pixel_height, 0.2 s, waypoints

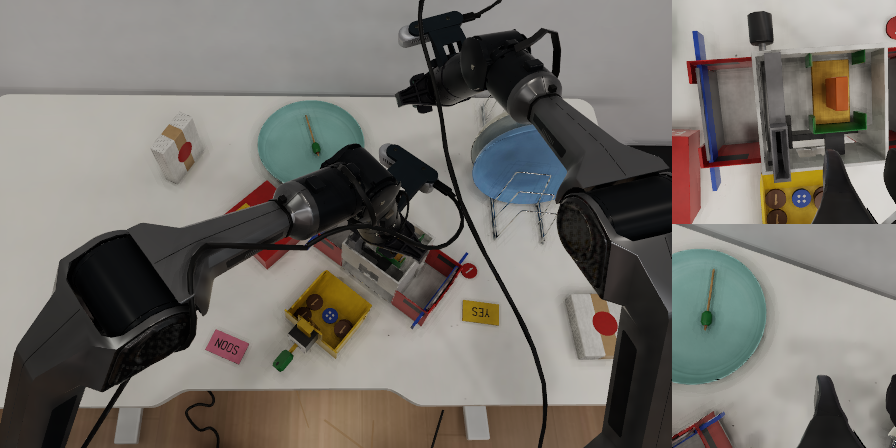R 155 648 547, -16 87 47, 94 -2 34, 35. L 86 690 322, 22 96 15, 75 -7 -66, 29. Camera 854, 2 90 44, 100 -2 0

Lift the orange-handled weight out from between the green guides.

R427095206501500500501 L395233167506498500499
